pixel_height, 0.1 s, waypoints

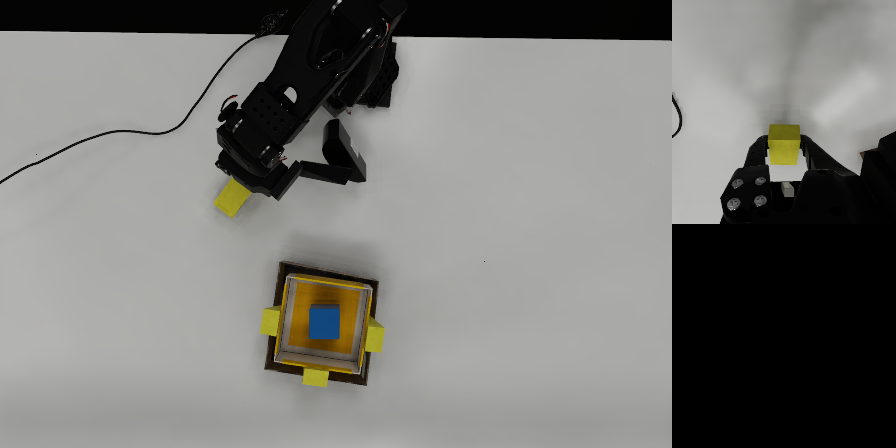R -100 697 65, -16 97 -17, 79 2 -61, 26. Camera 738, 1 100 2, 100 -1 0

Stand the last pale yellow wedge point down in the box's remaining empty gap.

R240185076497499503474
